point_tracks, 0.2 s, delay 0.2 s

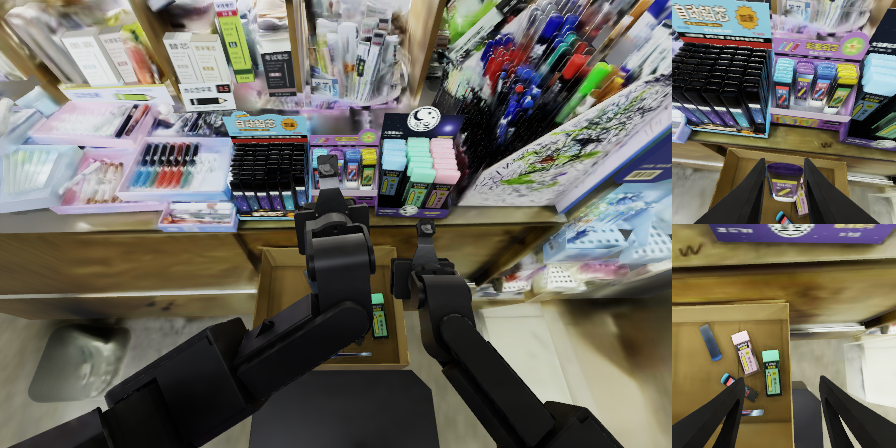R 152 91 602, 0 -7 100, 100 1 0, 57. L -13 -26 496, -10 -40 91, 99 -11 6, 29. Base. Camera 882, 0 -50 -86
0: (430.0, 285.8, 0.482)
1: (392.1, 269.3, 0.602)
2: (430.5, 269.5, 0.602)
10: (335.6, 241.0, 0.387)
11: (342.9, 206.5, 0.497)
12: (313.4, 209.7, 0.494)
base: (0.000, 0.000, 0.000)

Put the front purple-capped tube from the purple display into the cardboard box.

0: (436.3, 280.5, 0.461)
1: (397.3, 258.1, 0.580)
2: (437.8, 259.0, 0.578)
10: (307.3, 257.3, 0.407)
11: (321.1, 228.5, 0.522)
12: (296.1, 230.8, 0.520)
base: (0.000, 0.000, 0.001)
